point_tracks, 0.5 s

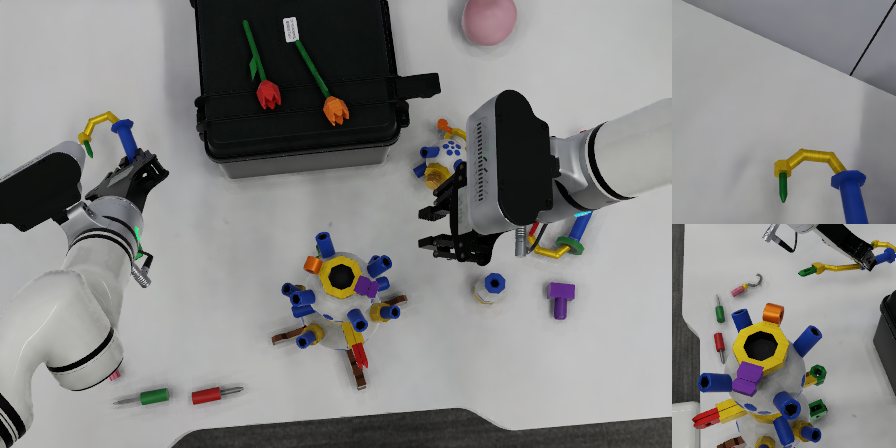R 92 3 780, -51 23 83, 3 -96 28, 24. L -223 -66 932, -7 -47 88, 86 -47 -19, 14. Camera 977, 0 -27 -96
0: (525.5, 193.9, 0.680)
1: (435.3, 250.0, 0.774)
2: (435.2, 204.7, 0.786)
10: (116.8, 214.3, 0.826)
11: (146.7, 156.6, 0.928)
12: (121.6, 171.4, 0.935)

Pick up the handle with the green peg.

0: (554.6, 161.3, 0.630)
1: (436.8, 200.0, 0.722)
2: (458.1, 153.7, 0.738)
10: (117.3, 191.2, 0.741)
11: (154.8, 137.2, 0.846)
12: (144.6, 152.1, 0.854)
